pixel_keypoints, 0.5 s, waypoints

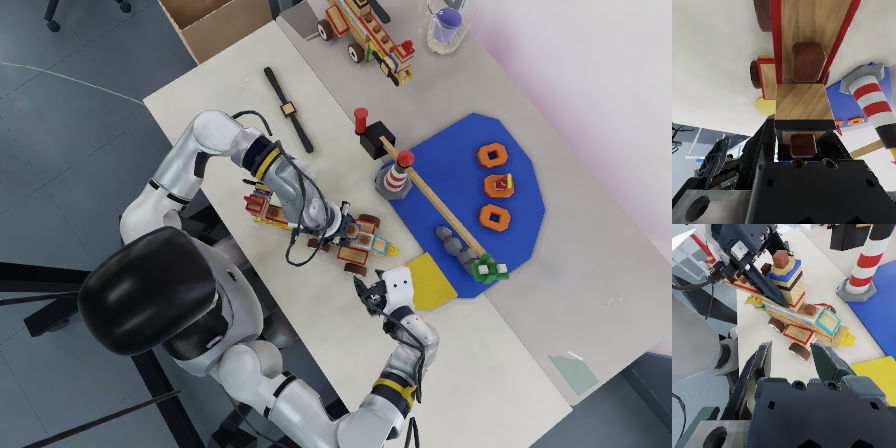R 61 103 747, -45 -55 71, 89 -26 37, 43. L 26 19 775, 47 29 83, 28 -94 17, 31. Camera 900, 0 -19 -98

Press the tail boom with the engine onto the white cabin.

R566647500516588499546571502 L483488514512508510511522517
